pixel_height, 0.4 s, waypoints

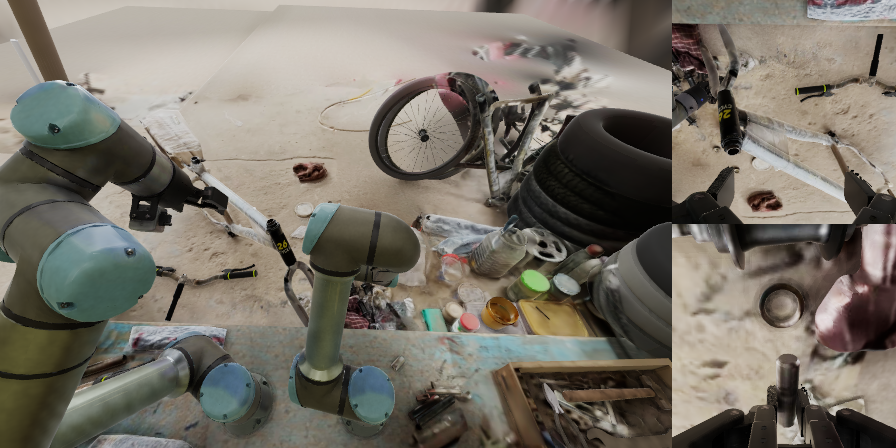R -27 1037 556, -38 92 -10, 10 -7 -99, 18. L -286 407 402, 0 89 45, -100 -1 3, 87. Camera 1088, 2 74 67, 100 -3 0

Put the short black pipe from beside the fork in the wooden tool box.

R322279085500500500482 L203209681500500500501
